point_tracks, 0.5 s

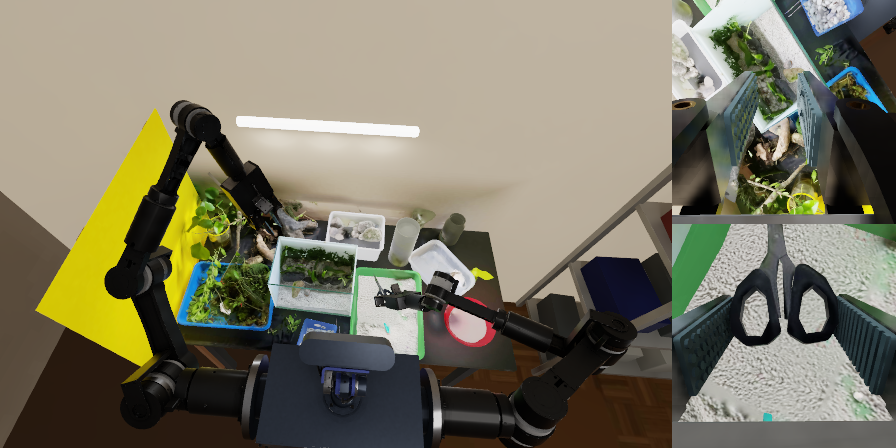R 184 274 1313, -25 14 96, 95 -16 27, 58. L -171 6 963, 25 57 78, -65 70 -30, 25. Camera 1315, 1 -57 -82
0: (398.5, 299.3, 1.198)
1: (375.4, 299.4, 1.302)
2: (394.5, 294.8, 1.323)
10: (254.9, 198.9, 0.869)
11: (267.8, 232.1, 0.956)
12: (279.4, 220.6, 0.969)

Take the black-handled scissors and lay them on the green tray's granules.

0: (400.1, 307.7, 1.229)
1: (377.9, 306.1, 1.334)
2: (395.5, 302.8, 1.354)
10: (256.6, 199.8, 0.870)
11: (269.2, 233.0, 0.957)
12: (281.0, 221.4, 0.971)
